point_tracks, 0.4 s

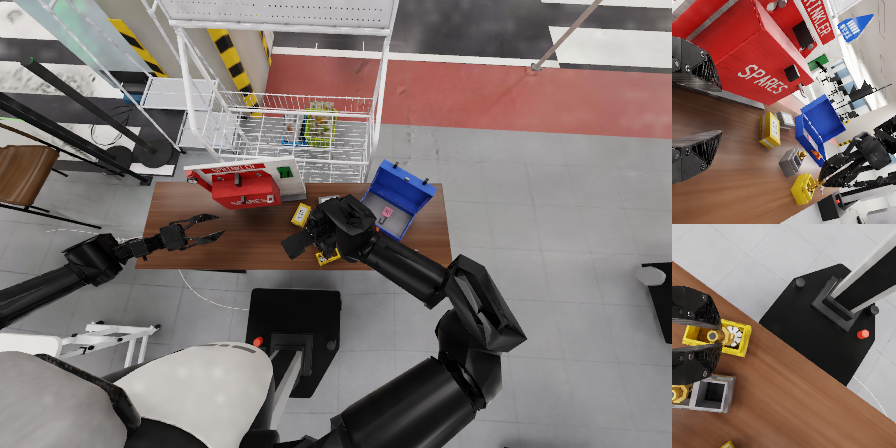R -43 97 720, -10 49 87, -59 -73 34, 16. L -400 2 728, 89 -29 35, 24 95 18, 43. Camera 854, 0 -26 -97
0: (325.7, 237.1, 0.617)
1: (326.5, 256.4, 0.714)
2: (320.6, 248.3, 0.727)
10: (181.0, 235.1, 0.686)
11: (223.7, 233.1, 0.734)
12: (217.6, 215.8, 0.723)

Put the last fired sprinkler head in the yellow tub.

0: (323.5, 245.2, 0.613)
1: (324.9, 257.2, 0.722)
2: (321.6, 252.5, 0.727)
10: (180.9, 235.1, 0.686)
11: (223.7, 233.1, 0.734)
12: (217.6, 215.8, 0.723)
